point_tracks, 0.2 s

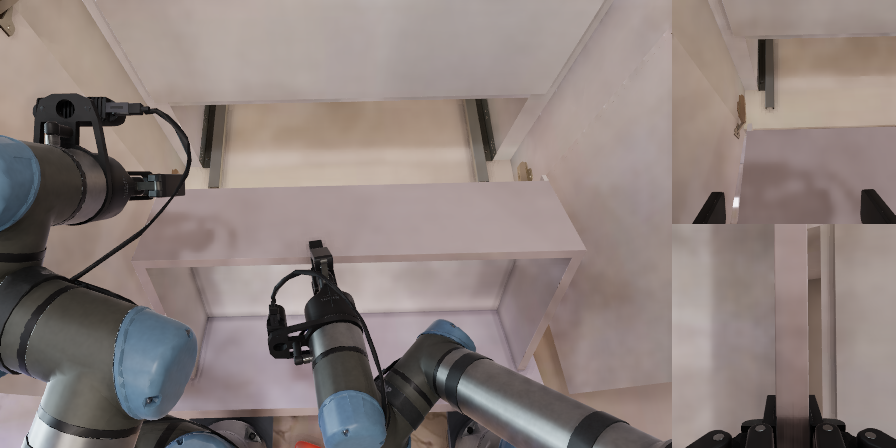R -32 46 780, -19 -64 74, -2 -75 -66, 20. L -266 -53 647, 1 -10 100, 100 -1 -1, 88. Camera 1170, -1 -39 -92
0: (329.6, 308.5, 0.691)
1: (317.0, 260.6, 0.793)
2: (316.0, 243.4, 0.767)
10: (96.7, 186.8, 0.528)
11: (180.9, 184.7, 0.646)
12: (102.6, 185.8, 0.648)

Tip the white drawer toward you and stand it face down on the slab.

0: (329.4, 319.3, 0.686)
1: (316.3, 263.8, 0.779)
2: (315.8, 255.3, 0.765)
